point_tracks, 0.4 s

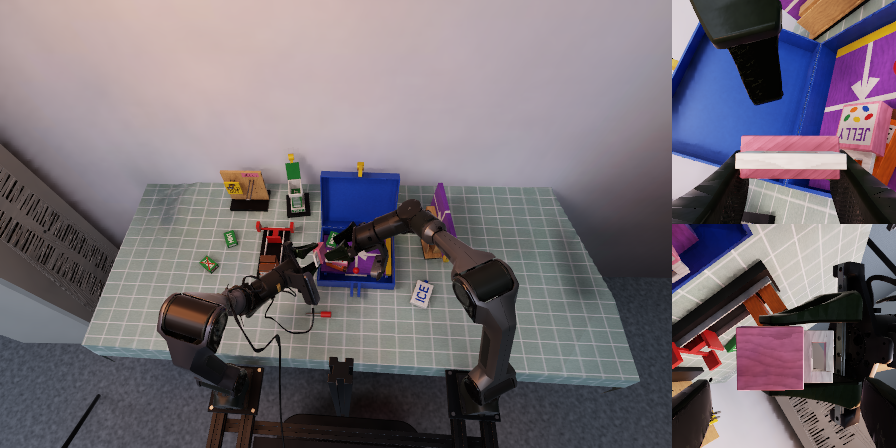R -3 62 982, -84 34 41, -25 44 -86, 78. L -55 81 1011, 69 -43 58, 25 89 37, 42. Camera 1053, -2 -50 -86
0: (376.0, 232.6, 0.933)
1: (339.3, 238.9, 1.025)
2: (329.9, 257.8, 0.940)
10: (280.5, 277.7, 0.942)
11: (318.4, 264.4, 1.023)
12: (312.2, 244.4, 1.000)

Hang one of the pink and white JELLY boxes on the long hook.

0: (377.5, 232.5, 0.929)
1: (340.8, 238.5, 1.023)
2: (331.0, 257.4, 0.937)
10: (280.5, 277.8, 0.942)
11: (318.1, 263.8, 1.022)
12: (312.4, 245.3, 1.001)
